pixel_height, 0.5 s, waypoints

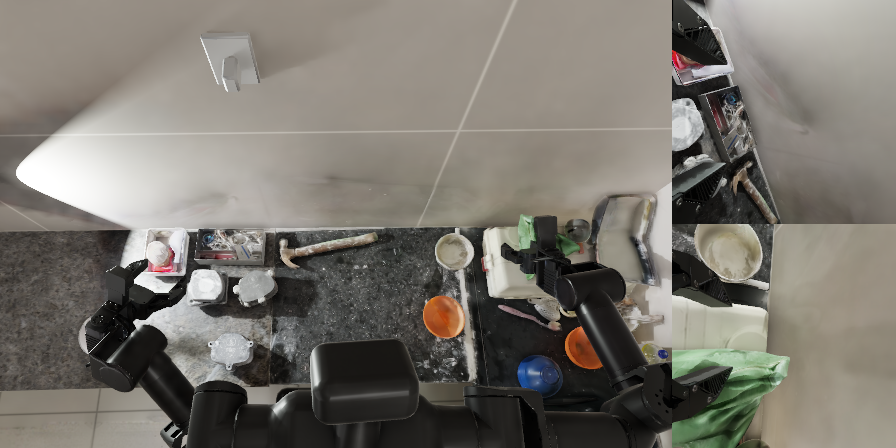R 508 1269 427, 1 83 55, 100 -6 7, 69. L -424 1143 331, 29 58 76, 93 2 -37, 103. Camera 1434, -1 93 36, 100 1 0

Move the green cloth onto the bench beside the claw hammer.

R523248149500500500501
